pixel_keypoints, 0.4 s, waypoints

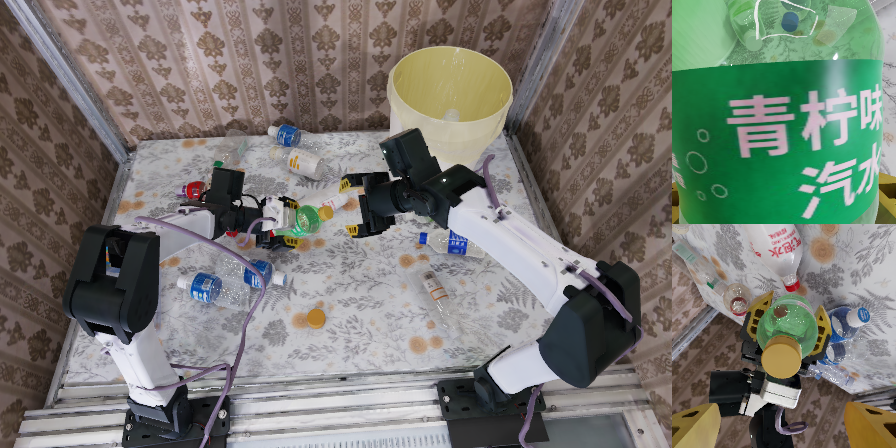R 24 -30 758, -65 13 75, 18 98 -2, 63. L -85 6 889, 87 12 47, 1 97 -26, 58. Camera 860, -2 -54 -84

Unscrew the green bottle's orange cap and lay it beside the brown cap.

R549452506497435500506502504 L407484476460502481461477467
